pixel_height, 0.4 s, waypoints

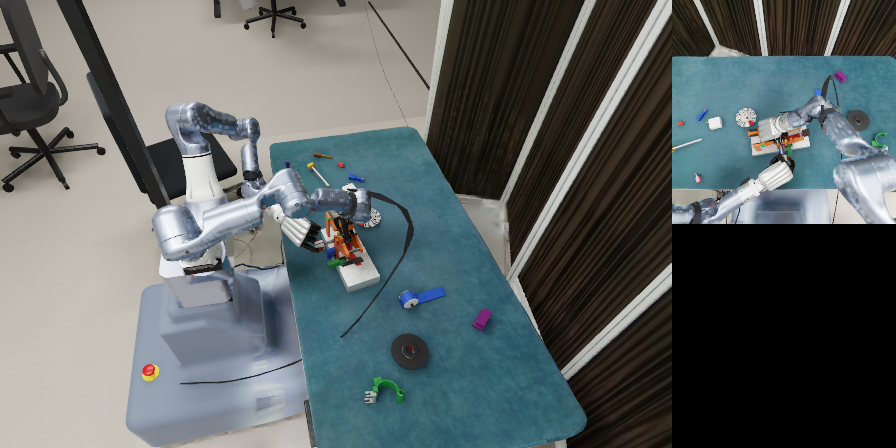R 20 1022 849, -19 85 -49, -30 43 85, 40, tips -22 95 110, -39 129 134, -34 77 77, -48 82 64, -65 80 58. L -64 1022 817, 63 77 -6, 34 -34 -88, 30, tips -5 99 116, 12 122 147, 13 82 71, 32 78 72, 49 80 66. Camera 1142, -1 75 67, 100 1 0

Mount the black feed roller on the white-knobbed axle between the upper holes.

R345238120500500500460t500500501i500500500m500500500 L321245118501500502470t500500501i500499500
